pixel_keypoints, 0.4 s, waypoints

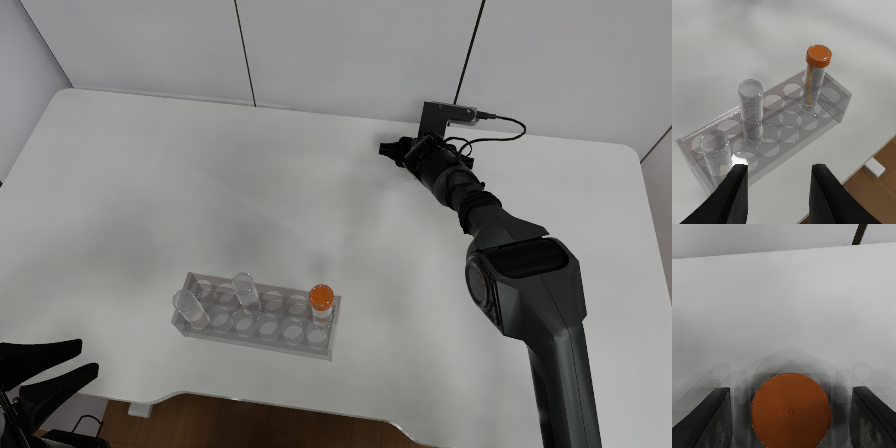R 169 -133 916, 14 -17 98, 98 19 -11, 51. L -254 135 471, 65 -23 72, 66 64 -39, 25. Camera 749, 0 -50 -87

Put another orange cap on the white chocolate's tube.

R591398500575393499600399501 L113805500254735498231677502
